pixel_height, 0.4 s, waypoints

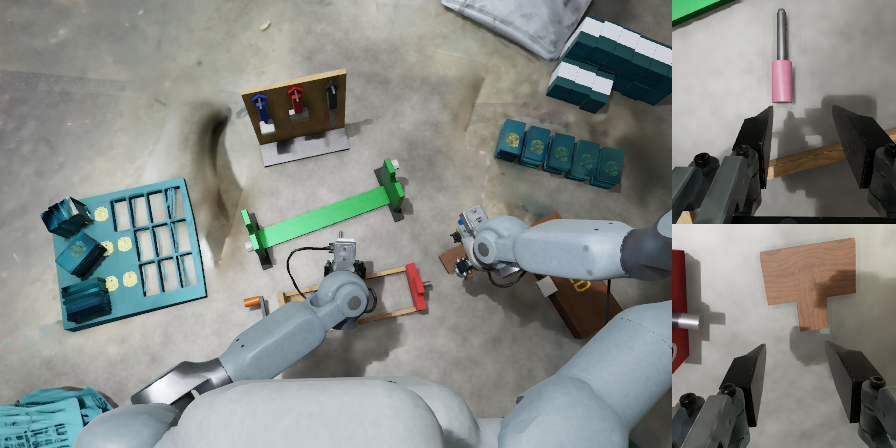R 307 1228 182, 3 100 -2, 92 -2 40, 40. L 24 1268 204, 3 93 37, 100 -2 -3, 39. Camera 1329, 0 97 23, 100 0 0

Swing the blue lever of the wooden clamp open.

R450278128514509505499 L351258073469502501501
